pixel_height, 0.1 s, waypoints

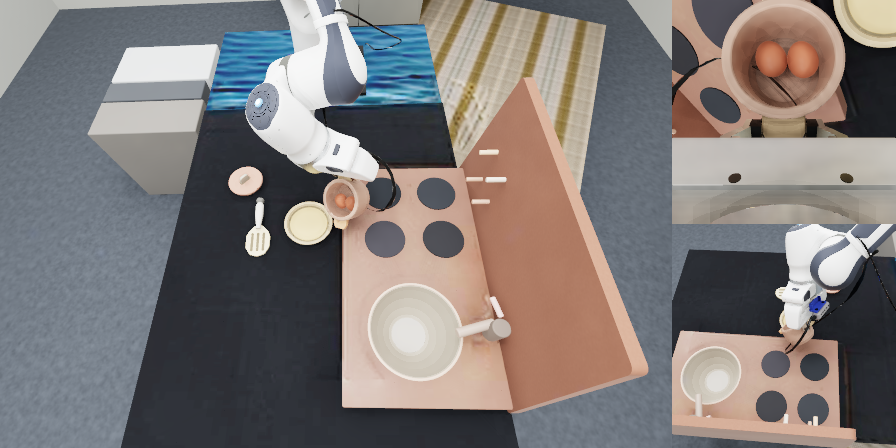R -1 600 437, 45 88 17, -82 34 46, 36. Camera 770, -3 89 46, 100 4 0

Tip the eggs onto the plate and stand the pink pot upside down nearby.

R335177161497519472489
